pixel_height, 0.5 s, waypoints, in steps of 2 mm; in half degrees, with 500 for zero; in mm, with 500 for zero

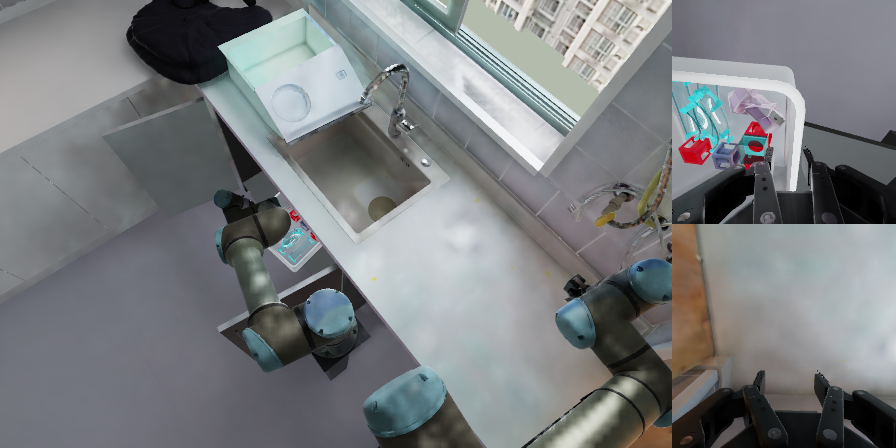R 570 985 245, 14 99 10, -61 0 80, 60. L -343 1791 891, 35 91 23, -76 13 64, 35. Camera 1928, 0 91 42, 100 0 0

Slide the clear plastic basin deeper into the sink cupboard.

R582309472500500500499 L262213072500500500499
